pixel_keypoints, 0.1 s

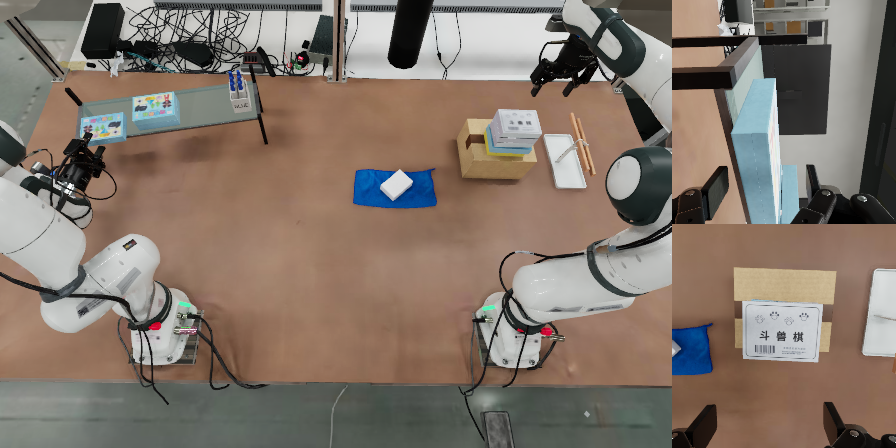R 590 -357 1003, -4 50 86, 100 -1 6, 88. L -779 -267 1170, 19 -90 40, 3 -40 -92, 67. Camera 1159, 2 -40 -91

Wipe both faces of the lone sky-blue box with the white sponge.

L245421508254361504272388511
